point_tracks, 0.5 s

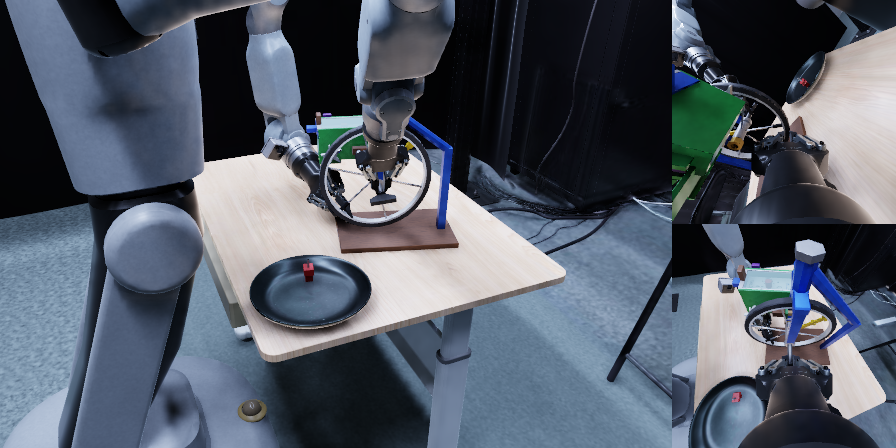R 84 -63 1100, 4 50 86, 99 -12 3, 12. L 24 -14 1205, 50 64 -58, -53 76 38, 14. Camera 628, -1 -87 -49
0: (382.4, 152.0, 0.996)
1: (372.1, 191.8, 1.099)
2: (388.8, 189.8, 1.100)
10: (319.7, 182.3, 1.275)
11: (343.3, 223.5, 1.211)
12: (352.2, 210.9, 1.199)

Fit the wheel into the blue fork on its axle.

0: (381.9, 149.2, 1.005)
1: (374.8, 188.3, 1.109)
2: (385.2, 187.0, 1.109)
10: (319.7, 182.4, 1.275)
11: (345.1, 220.9, 1.209)
12: (350.4, 213.5, 1.201)
